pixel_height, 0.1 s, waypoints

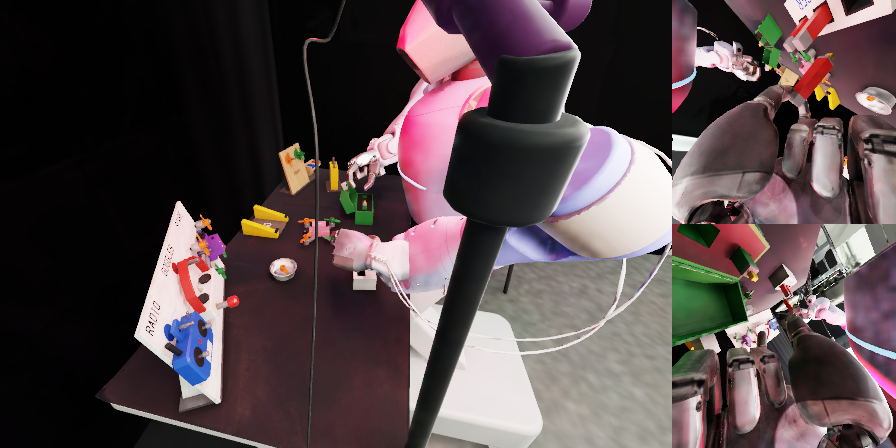R 82 455 918, -14 64 -75, 99 15 -5, 29, tips -52 -69 199, -48 -106 199, -28 -75 101, -8 -76 93, 11 -84 84. L 34 460 614, -1 57 82, -100 4 -5, 14, tips -44 84 192, -44 106 191, -28 79 96, -7 80 91, 13 87 82. Camera 597, 0 55 83, 100 0 0

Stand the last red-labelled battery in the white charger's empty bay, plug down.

R362190125507498497502t500500500i500500500m500500500 L354244128498502501494t500500500i500500500
